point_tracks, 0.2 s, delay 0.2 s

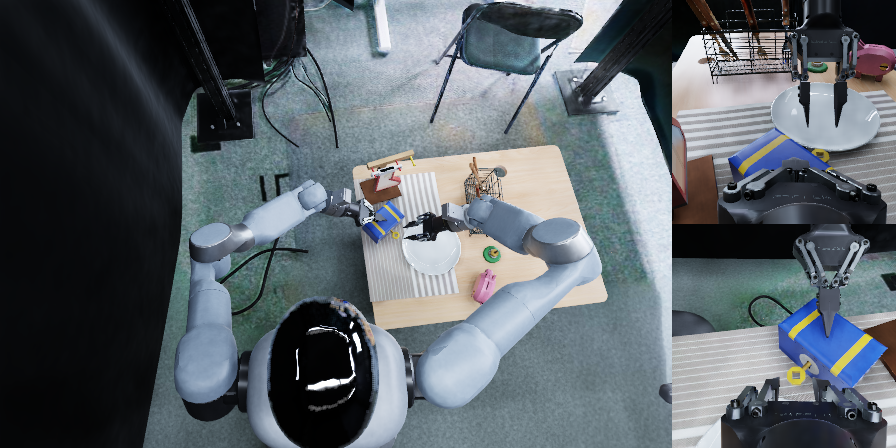R 234 29 1374, -63 21 74, 5 -95 31, 36. L 165 -13 1388, 82 23 53, -6 95 -31, 0. Camera 1393, 1 -31 -95
0: (435.3, 225.2, 1.285)
1: (406.1, 240.7, 1.366)
2: (406.0, 224.8, 1.383)
10: (356.8, 211.4, 1.324)
11: (384.8, 223.0, 1.385)
12: (385.0, 217.3, 1.391)

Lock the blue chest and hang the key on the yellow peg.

0: (435.9, 225.4, 1.291)
1: (406.3, 240.7, 1.371)
2: (406.3, 224.5, 1.388)
10: (356.4, 212.2, 1.327)
11: (384.2, 223.7, 1.388)
12: (384.4, 218.1, 1.394)
